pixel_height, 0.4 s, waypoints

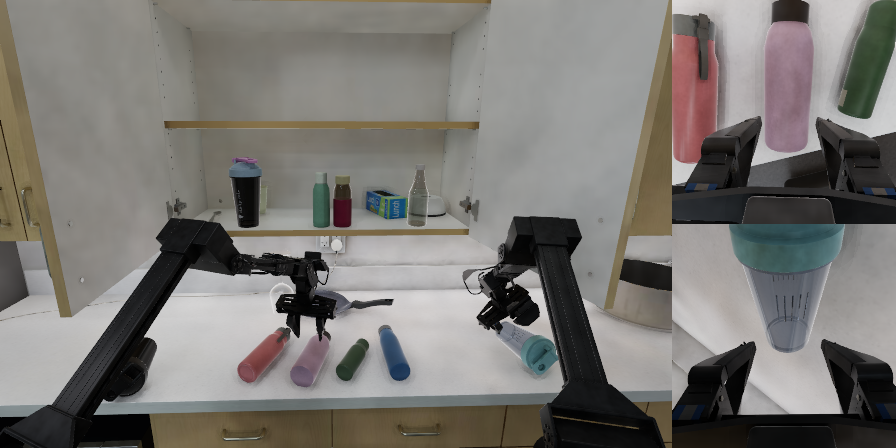R 492 536 918, 47 81 35, -79 56 -24, 67. L -69 513 824, 7 97 25, 97 -1 -25, 55. Camera 627, 0 25 97, 100 0 0

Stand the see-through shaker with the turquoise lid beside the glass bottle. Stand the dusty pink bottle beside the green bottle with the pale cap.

R509327077500500500502 L310342087500501500514
